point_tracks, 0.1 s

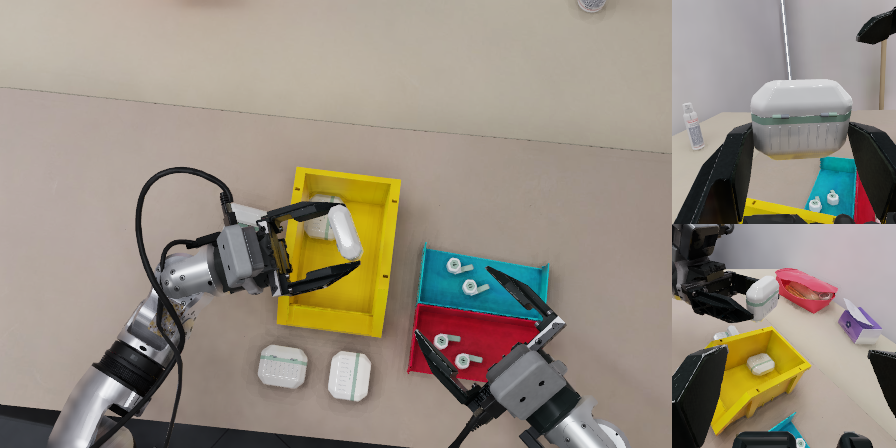R 113 75 781, -62 -69 37, 72 -69 -10, 81. L 5 11 846, 94 -28 -18, 25 95 -18, 53. Camera 1005, 0 -29 -96
0: (554.3, 408.9, 0.736)
1: (419.7, 344.3, 0.786)
2: (501.1, 268.4, 0.776)
10: (228.3, 268.8, 0.867)
11: (350.2, 271.3, 0.839)
12: (331.7, 200.5, 0.852)

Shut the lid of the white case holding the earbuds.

0: (591.6, 407.0, 0.748)
1: (452.0, 351.2, 0.792)
2: (529.7, 273.4, 0.796)
10: (226.1, 266.7, 0.865)
11: (349.6, 271.6, 0.853)
12: (335.0, 207.6, 0.864)
